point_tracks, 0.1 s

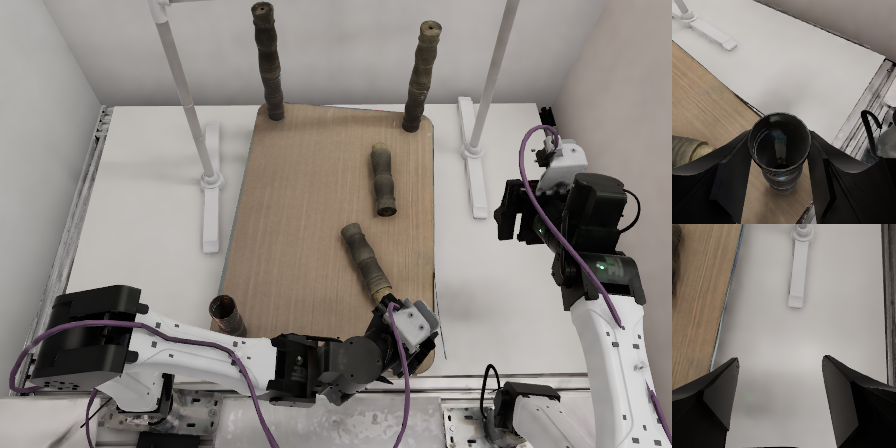R 305 -23 829, -9 -48 87, 100 -7 6, 67. L 134 154 771, 78 -41 46, 60 70 -39, 42. Camera 961, 1 -50 -87
0: (553.8, 248.4, 0.725)
1: (494.1, 212.1, 0.826)
2: (545.4, 208.5, 0.832)
10: (363.7, 366.4, 0.715)
11: (436.2, 339.7, 0.759)
12: (409.6, 308.7, 0.783)

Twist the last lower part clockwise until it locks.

0: (553.7, 248.4, 0.725)
1: (494.4, 212.1, 0.827)
2: (545.0, 208.5, 0.832)
10: (357.9, 353.7, 0.727)
11: (434.4, 341.4, 0.761)
12: (416.6, 310.2, 0.785)
